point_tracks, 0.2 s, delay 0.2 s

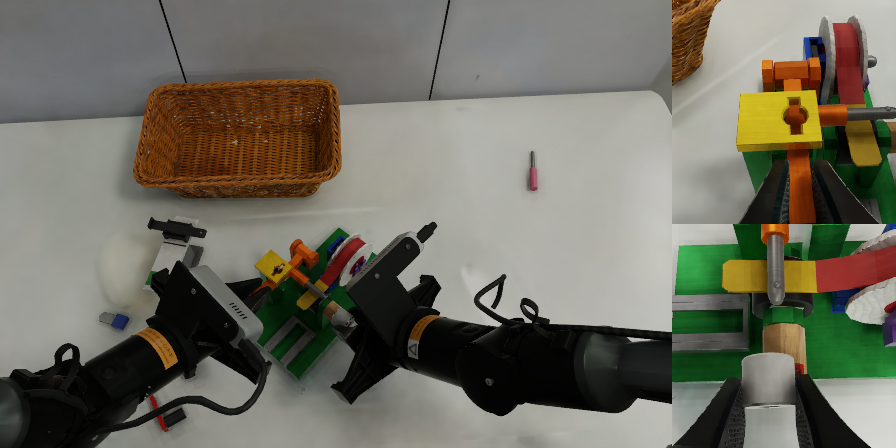R 17 118 623, -54 2 84, 63 -65 42, 21. L -92 80 611, 58 -34 75, 76 56 -33, 10. Camera 684, 0 -52 -85
0: (420.0, 342.3, 0.522)
1: (339.7, 337.9, 0.615)
2: (361.7, 312.1, 0.632)
10: (171.1, 346.5, 0.522)
11: (264.8, 301.4, 0.606)
12: (246.4, 285.7, 0.616)

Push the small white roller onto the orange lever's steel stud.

0: (415.3, 332.9, 0.521)
1: (340.0, 318.8, 0.617)
2: (351.1, 306.7, 0.625)
10: (171.0, 346.5, 0.522)
11: (261.6, 298.8, 0.608)
12: (249.3, 288.3, 0.614)
